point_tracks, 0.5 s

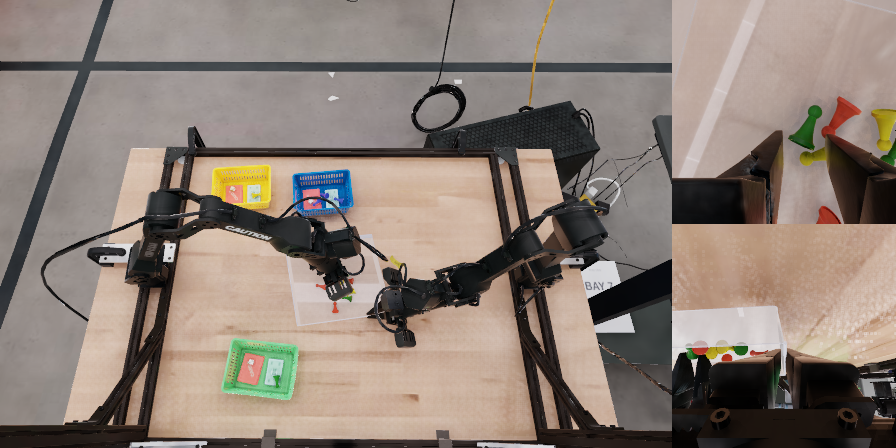R 85 214 1004, -76 37 53, 13 89 -43, 2. L 7 119 1057, 36 38 85, 36 79 -51, 19. Camera 1036, -1 -41 -91
0: (416.2, 301.3, 0.940)
1: (371.3, 310.4, 1.009)
2: (372.9, 319.8, 0.999)
10: (320.1, 256.7, 0.955)
11: (341.8, 278.9, 1.047)
12: (336.1, 265.5, 1.067)

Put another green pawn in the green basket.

0: (416.1, 301.1, 0.940)
1: (371.4, 310.8, 1.008)
2: (372.8, 319.2, 1.000)
10: (321.4, 257.6, 0.959)
11: (342.2, 278.6, 1.054)
12: (337.3, 267.0, 1.070)
